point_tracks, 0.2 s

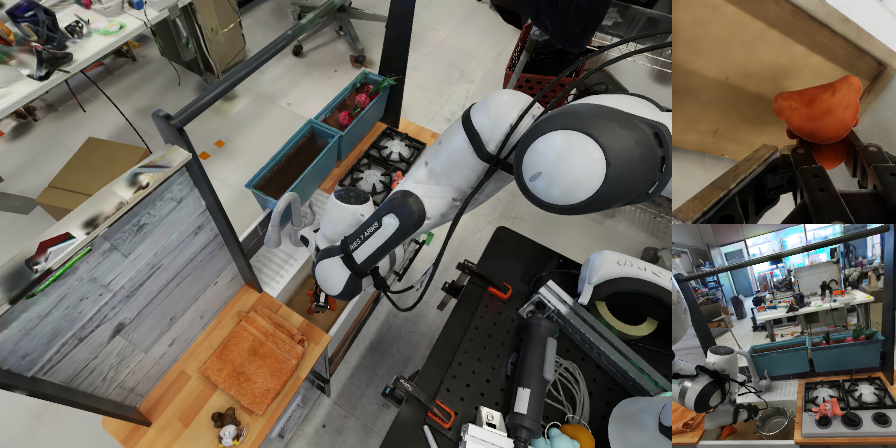R -46 196 920, -22 73 65, -5 66 -75, 27. Camera 841, 0 -54 -84
0: (327.2, 272.5, 0.842)
1: (317.9, 296.2, 0.937)
2: (316.2, 312.0, 0.902)

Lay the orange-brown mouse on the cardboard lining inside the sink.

0: (322.7, 273.8, 0.864)
1: (313.5, 301.4, 0.949)
2: (312.6, 307.9, 0.933)
